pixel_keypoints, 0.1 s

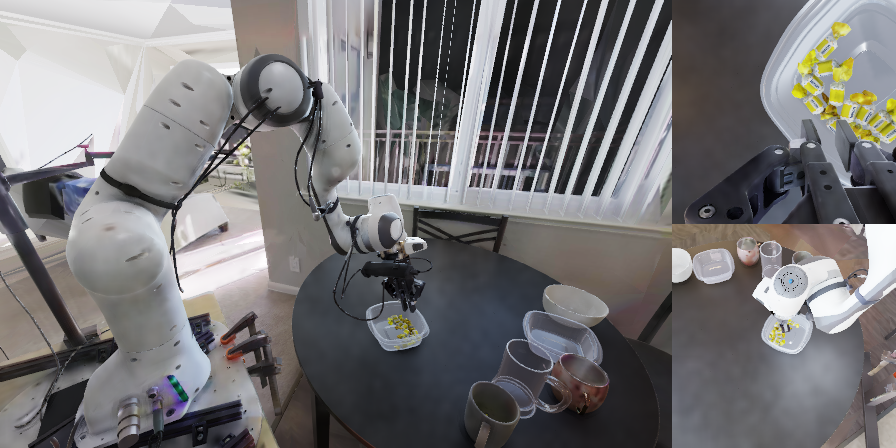R 216 248 807, 27 94 19, -73 8 68, 19. Camera 663, -1 -91 -41

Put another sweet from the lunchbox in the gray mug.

R563576509579632503564628512
